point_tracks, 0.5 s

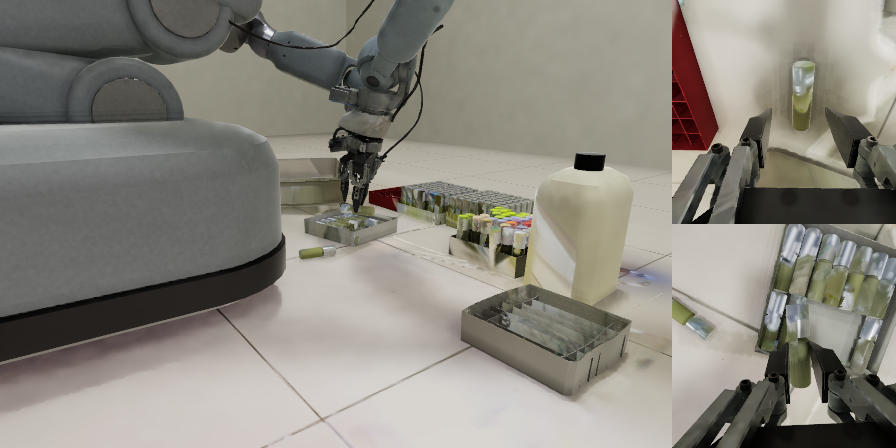R 47 -38 971, -13 90 43, 41 -34 85, 19. L 45 -73 1229, -9 91 41, -82 17 -55, 49. Camera 310, 0 -96 -28
0: (366.9, 152.2, 0.920)
1: (354.6, 209.2, 0.954)
2: (361.3, 203.5, 0.987)
10: (357.5, 153.8, 1.180)
11: (342.2, 198.6, 1.210)
12: (362.5, 195.2, 1.248)

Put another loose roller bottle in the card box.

0: (368.4, 154.3, 0.948)
1: (356.4, 208.7, 0.986)
2: (363.1, 206.0, 1.006)
10: (356.6, 162.0, 1.188)
11: (341.4, 206.4, 1.217)
12: (361.3, 202.6, 1.257)
